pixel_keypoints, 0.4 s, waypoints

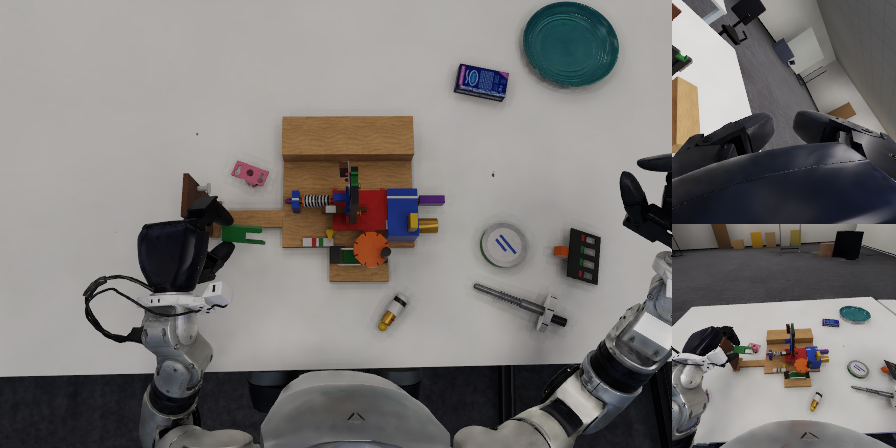R 303 -55 493, -80 -57 17, 29 -63 -72, 14, tips -19 69 118, -18 99 118, -53 46 56. L -152 13 671, 42 -21 88, 5 -97 -25, 22, tips 7 69 123, 13 107 121, 51 52 62. Camera 832, 0 -22 -98

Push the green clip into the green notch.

R885521499784439503812398496t500501500i500500500 L391452545440425545435447541i500500500
